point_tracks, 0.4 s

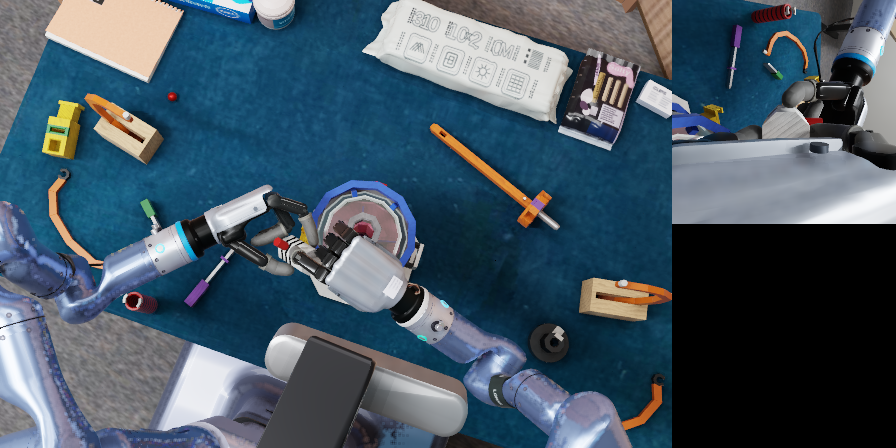R -36 47 1063, -74 -10 67, -59 -37 -71, 36, tips -23 79 134, -29 133 134, -29 84 76, -47 87 73, -63 88 64. L -51 41 1071, 73 63 -25, 65 -76 -1, 37, tips 33 79 135, 38 135 132, 36 85 76, 53 87 71, 71 91 66. Camera 1363, 0 -17 -99
0: (377.8, 271.1, 0.983)
1: (322.0, 265.6, 1.083)
2: (296.5, 251.6, 1.043)
3: (-0.023, 0.079, 0.134)
4: (-0.029, 0.133, 0.134)
5: (-0.029, 0.084, 0.076)
6: (-0.047, 0.087, 0.073)
7: (-0.063, 0.088, 0.064)
10: (237.6, 199.3, 1.101)
11: (312.4, 238.2, 1.070)
12: (285.6, 269.5, 1.071)
13: (0.033, 0.079, 0.135)
14: (0.038, 0.135, 0.132)
15: (0.036, 0.085, 0.076)
16: (0.053, 0.087, 0.071)
17: (0.071, 0.091, 0.066)

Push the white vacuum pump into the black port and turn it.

0: (377.8, 271.2, 0.983)
1: (314.0, 261.1, 1.070)
2: (304.9, 256.1, 1.056)
10: (237.6, 199.2, 1.101)
11: (303.7, 248.2, 1.071)
12: (294.2, 259.3, 1.071)
